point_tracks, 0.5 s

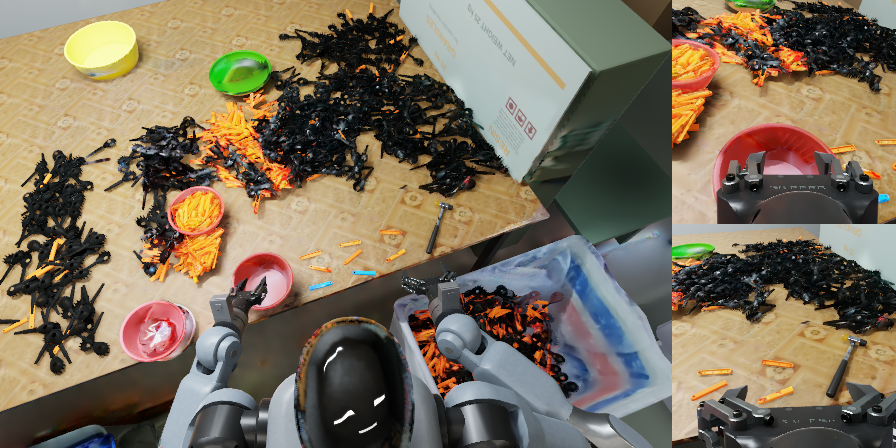R 242 118 1198, -10 -45 89, 99 -14 4, 103. L -234 160 1223, 11 -41 91, 98 -11 -17, 55. Camera 1293, -2 -48 -87
0: (434.4, 290.4, 1.091)
1: (399.9, 268.6, 1.195)
2: (442.5, 262.4, 1.200)
10: (242.5, 303.3, 1.114)
11: (267.8, 278.3, 1.217)
12: (243.2, 280.5, 1.229)

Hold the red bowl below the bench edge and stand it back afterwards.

10: (224.7, 295.4, 1.127)
11: (251.7, 281.2, 1.240)
12: (228.1, 287.4, 1.251)
